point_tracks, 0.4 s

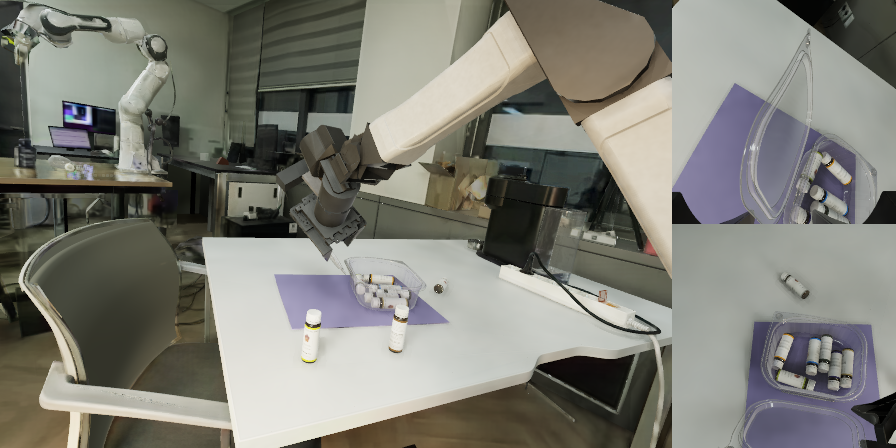R 2 49 643, -18 41 90, 76 -52 38, 50. Camera 307, 12 -97 -20
0: (350.2, 224.4, 0.535)
1: (322.9, 259.5, 0.629)
2: (350.5, 239.8, 0.656)

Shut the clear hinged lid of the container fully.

0: (379.5, 208.3, 0.528)
1: (337.6, 234.6, 0.623)
2: (370.5, 229.2, 0.648)
